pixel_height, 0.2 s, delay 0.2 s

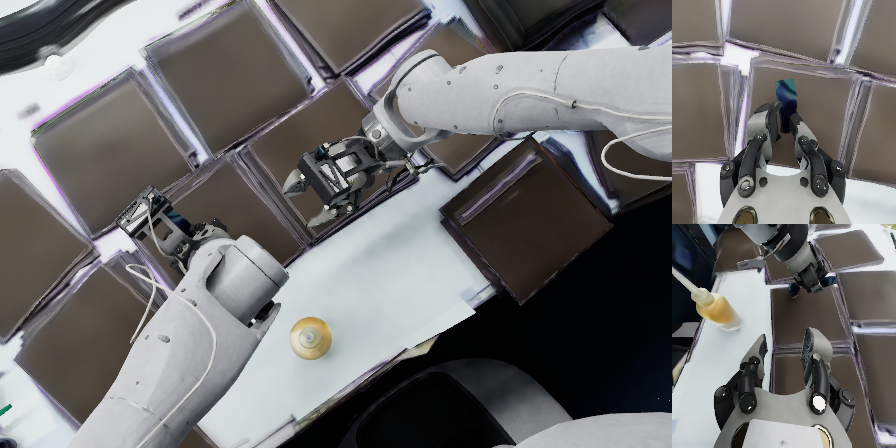R -50 831 205, -73 46 -51, -57 0 82, 49. L -222 887 176, -45 80 40, 66 -1 75, 11. Camera 963, 0 98 21, 100 0 0

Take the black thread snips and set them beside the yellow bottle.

R301208132500500500501 L191236078499505499489
